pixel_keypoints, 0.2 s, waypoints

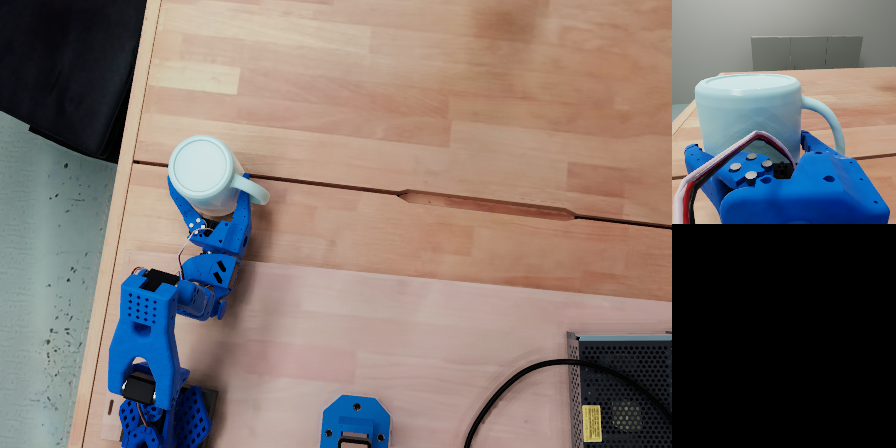R -129 -54 832, 28 -94 20, 96 26 -10, 82. Camera 853, -8 -12 -99

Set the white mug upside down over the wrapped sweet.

R365575499352418501440454499
